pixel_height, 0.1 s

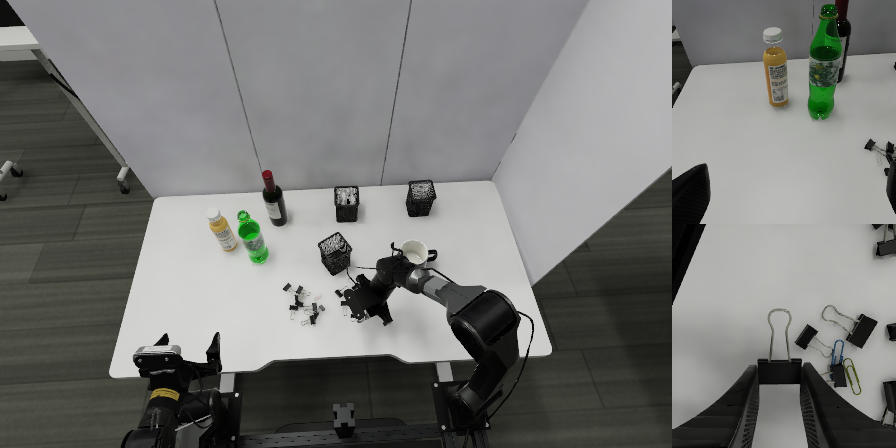R 56 972 323, -26 95 -15, -47 1 88, 23. L -320 771 199, -4 46 88, 100 4 3, 99. Camera 1040, -2 85 53, 100 2 0

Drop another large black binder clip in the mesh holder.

R365310074501500500492 L191340269
